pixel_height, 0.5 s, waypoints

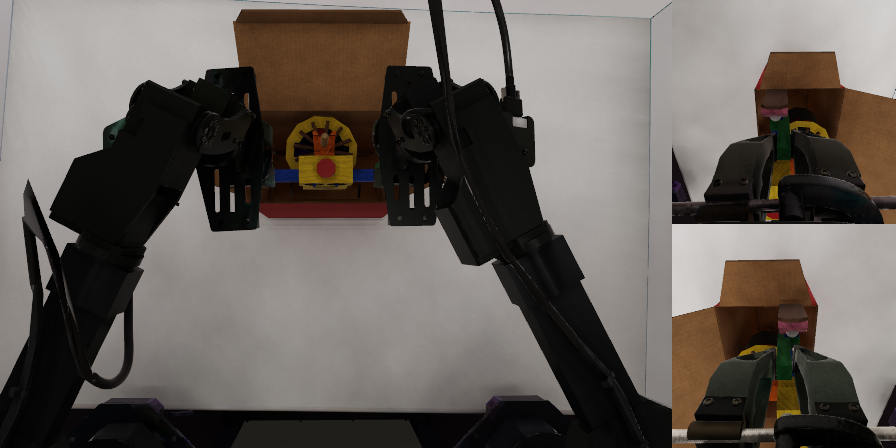R 67 548 105, -10 99 3, 0 3 -100, 12. L -75 547 104, 13 99 4, -1 -4 100, 12. Camera 854, 1 100 7, 100 -1 0

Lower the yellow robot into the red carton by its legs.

R393166300498502500488 L262166305500501500488
